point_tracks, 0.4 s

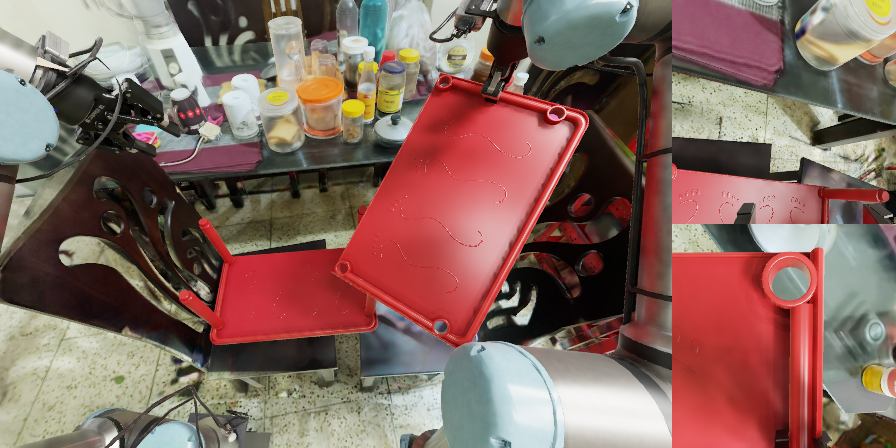R 302 -249 530, 29 23 93, 49 -87 6, 15. L -309 -149 500, 45 20 87, 84 -43 -33, 63. Camera 909, -3 -60 -80
0: (514.9, 39.2, 0.419)
1: (491.1, 100.3, 0.529)
2: (499.6, 84.8, 0.531)
10: (79.5, 101.5, 0.396)
11: (178.3, 128.2, 0.486)
12: (148.8, 152.8, 0.514)

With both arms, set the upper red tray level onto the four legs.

0: (539.4, 51.5, 0.398)
1: (523.4, 114.0, 0.499)
2: (533.3, 106.5, 0.496)
10: (209.5, 136.6, 0.463)
11: (272.3, 166.5, 0.550)
12: (245.0, 182.2, 0.570)
